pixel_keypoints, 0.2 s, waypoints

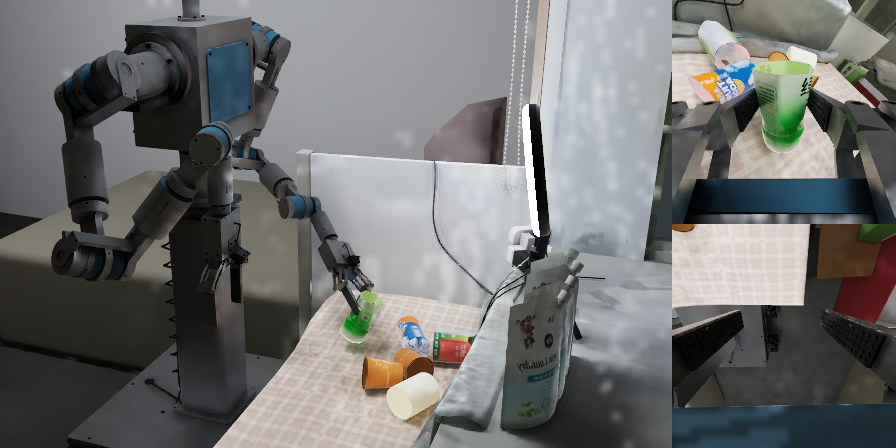R -217 178 1510, -1 94 35, -33 32 -89, 93. L 74 214 1910, 38 73 -56, -74 -12 -66, 56. Camera 964, 0 -94 -34

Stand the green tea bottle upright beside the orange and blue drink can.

R388551500 L508582495518633492541630486
